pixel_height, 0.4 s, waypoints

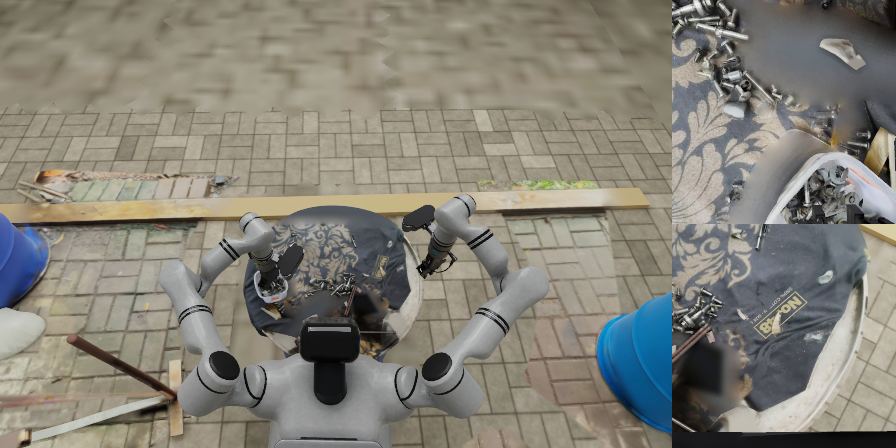R 282 1066 504, 0 100 0, 87 0 50, 16. L -190 1172 514, 0 100 -1, -50 -1 -87, 23. Camera 1227, 1 85 53, 100 -1 0

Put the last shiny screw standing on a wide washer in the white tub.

R427273160500500500499 L262273131501500499499
